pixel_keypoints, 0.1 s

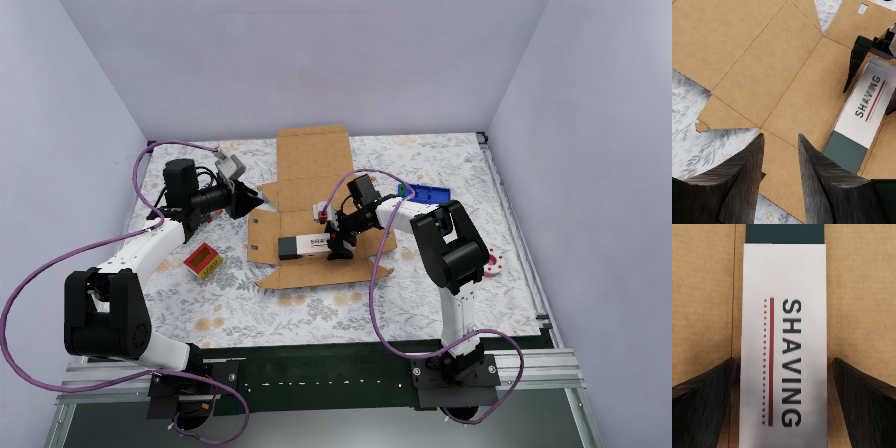R -22 57 1010, -80 39 46, -11 -85 52, 77. L -200 -69 910, 76 -31 57, 60 67 -43, 26. Camera 913, -1 -53 -85

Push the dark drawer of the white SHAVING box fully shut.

R535495450500546452495494453 L385505544433515541430496537
